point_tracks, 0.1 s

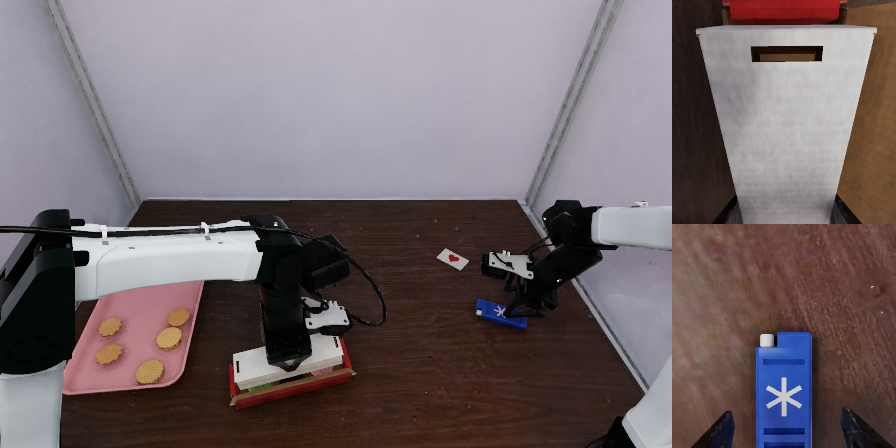R 354 157 773, -38 61 69, 33 -61 72, 66. L -81 217 639, -1 77 64, 25 62 -75, 52. Camera 665, 0 -77 -64
0: (555.3, 269.7, 0.689)
1: (509.6, 317.3, 0.742)
2: (509.4, 285.4, 0.803)
10: (282.6, 307.5, 0.563)
11: (291.6, 371.7, 0.612)
12: (285.0, 334.4, 0.666)

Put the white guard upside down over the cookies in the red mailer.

0: (555.4, 270.3, 0.689)
1: (509.8, 318.4, 0.740)
2: (509.5, 286.5, 0.803)
10: (282.6, 306.3, 0.562)
11: (292.0, 369.8, 0.613)
12: (285.8, 333.9, 0.665)
